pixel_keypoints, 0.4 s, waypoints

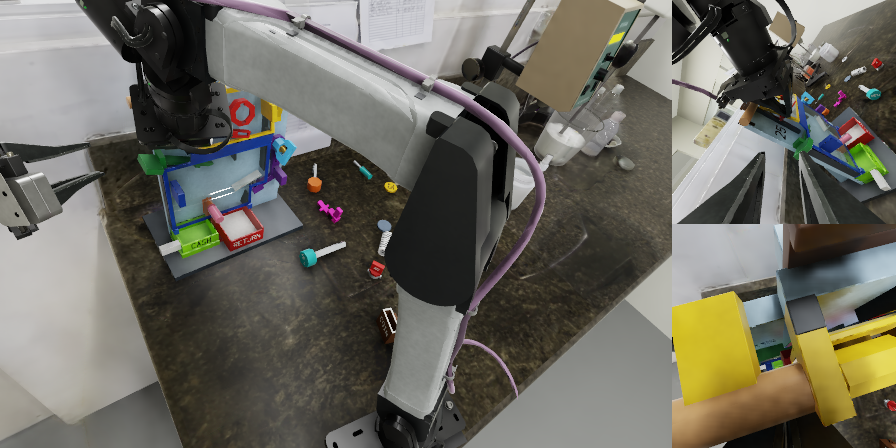R -202 -118 511, -33 11 94, 92 -15 35, 0. L -287 -70 432, 71 -41 58, 20 90 40, 28. Camera 597, 20 -64 -74

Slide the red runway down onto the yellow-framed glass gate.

R361308497350364493366363495 L126468499258435498240380500
